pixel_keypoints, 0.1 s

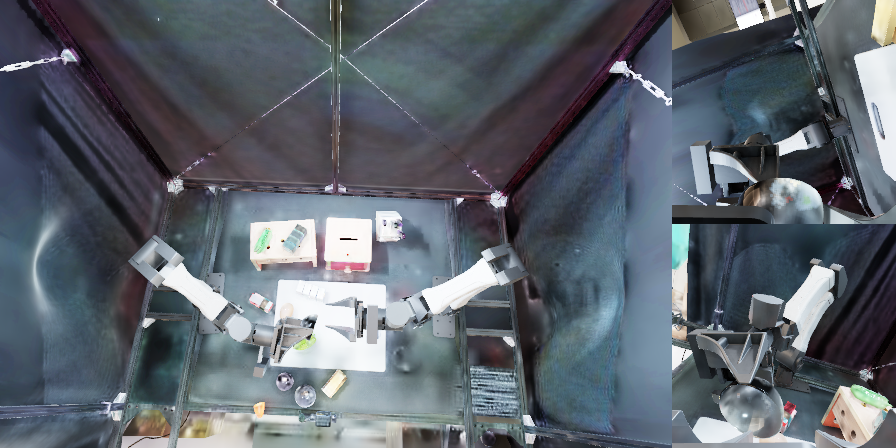R -17 249 1119, -100 -3 3, 3 -100 9, 55. L -74 283 1122, 98 18 0, -1 3 100, 70. Camera 1345, 0 -39 -92

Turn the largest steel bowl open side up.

R530636500486654501488608500 L431641499474646490471654499
